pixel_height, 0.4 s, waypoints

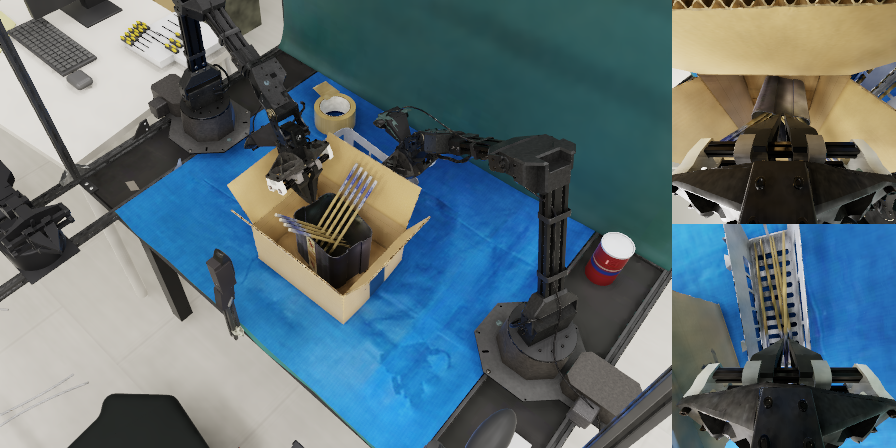R 131 1017 920, -30 91 29, 82 9 57, 4. L -57 931 793, 21 94 -25, 65 5 75, 0. Camera 1074, 0 79 61, 100 0 0

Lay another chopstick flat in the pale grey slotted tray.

R389186040507499503512 L310199137501499502500
